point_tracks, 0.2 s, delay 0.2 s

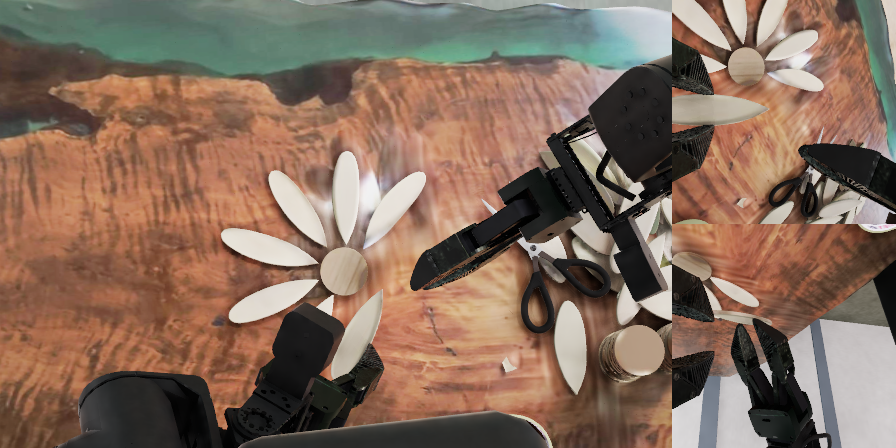R 87 56 1037, -78 52 35, -43 -3 -90, 29. L 17 127 1084, 39 -30 87, 86 46 -23, 30. Camera 1187, 0 -16 -99
0: (522.8, 217.4, 0.995)
1: (430.8, 279.5, 1.059)
2: (413.4, 280.2, 1.015)
10: (304.5, 395.9, 0.980)
11: (372.8, 356.2, 1.078)
12: (331.8, 333.2, 1.090)

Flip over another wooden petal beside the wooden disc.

0: (512.2, 223.4, 0.997)
1: (420.6, 285.0, 1.061)
2: (403.0, 285.9, 1.017)
10: (264.1, 371.8, 0.970)
11: (353.7, 349.3, 1.056)
12: (328.8, 316.8, 1.067)
